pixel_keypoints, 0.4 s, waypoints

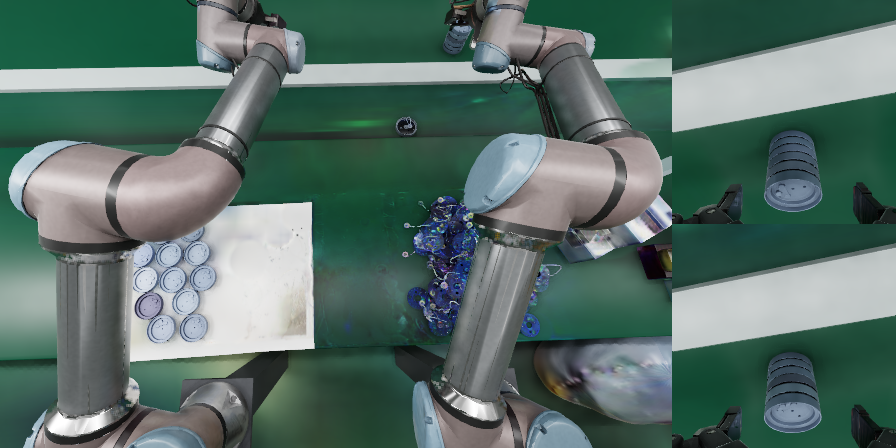R 383 -574 811, 9 -34 94, -99 -17 4, 87. L -204 -555 796, 10 -31 95, -98 -18 4, 87. Camera 723, 1 -29 -96

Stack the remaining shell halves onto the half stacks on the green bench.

R645187501649213500609205501 L413187500410208501449218500
